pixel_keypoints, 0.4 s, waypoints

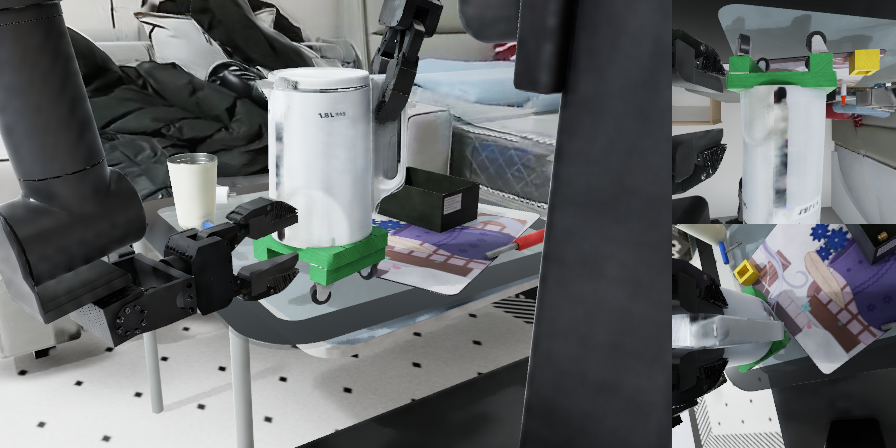R 59 -154 868, -28 93 24, 28 32 -90, 29. L -56 19 775, 68 -24 69, 0 -95 -33, 41. Camera 387, 0 -94 -33

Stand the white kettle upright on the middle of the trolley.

R567201497537329481542333511 L376564499455486498456560500
